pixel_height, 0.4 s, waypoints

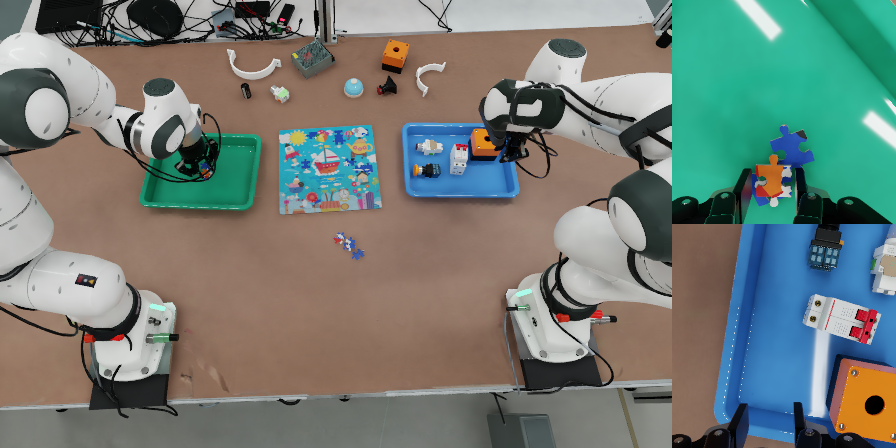R 433 924 621, 0 100 0, -18 0 98, 36. L -412 1057 656, 0 100 -1, 72 0 70, 35. Camera 1076, -1 91 41, 100 1 0

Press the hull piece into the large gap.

R502154152500500500501 L206171016500501500499
